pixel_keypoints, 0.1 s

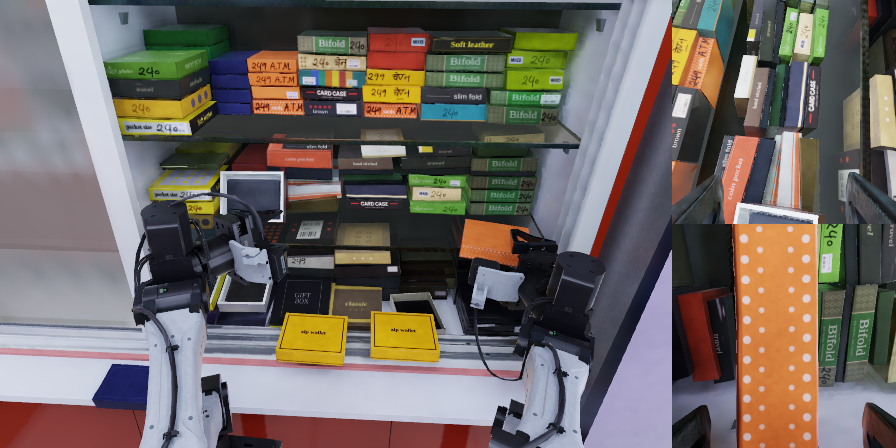R 308 52 744, -5 -50 87, -1 -87 -50, 75. L -96 12 692, 74 -33 58, 14 93 35, 59. Camera 664, 0 -87 -49

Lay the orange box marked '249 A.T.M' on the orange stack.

R707610500669575498680511502 L375552500446545501437475499
